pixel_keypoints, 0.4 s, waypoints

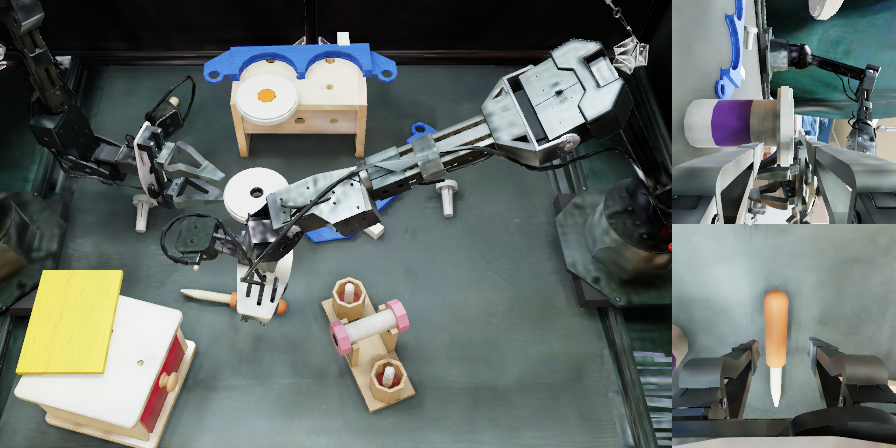R -109 102 905, -26 51 82, -13 82 -55, 39. L -168 -54 935, 97 21 -12, 2 -55 -83, 37. Camera 857, 2 -55 -84

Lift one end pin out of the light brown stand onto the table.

R562480459509520448511582442 L290400469359441459370457464
